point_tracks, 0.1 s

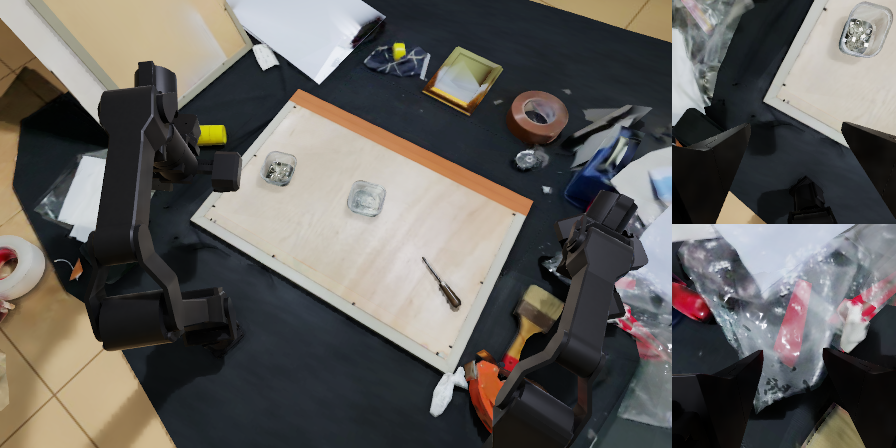R 481 95 811, 53 27 80, 11 92 -38, 56. L -249 -65 754, -1 30 95, 100 3 1, 86. Camera 822, 0 -42 -91
0: (585.0, 261.3, 0.715)
1: (582.6, 255.1, 0.826)
2: (596.1, 293.5, 0.797)
10: (171.0, 156.9, 0.640)
11: (225.0, 188.4, 0.755)
12: (165.0, 186.5, 0.754)

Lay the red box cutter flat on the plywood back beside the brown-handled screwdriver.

0: (584.8, 262.8, 0.729)
1: (584.2, 256.4, 0.838)
2: (596.1, 294.6, 0.810)
10: (171.0, 156.9, 0.640)
11: (225.0, 188.5, 0.755)
12: (164.9, 186.6, 0.754)
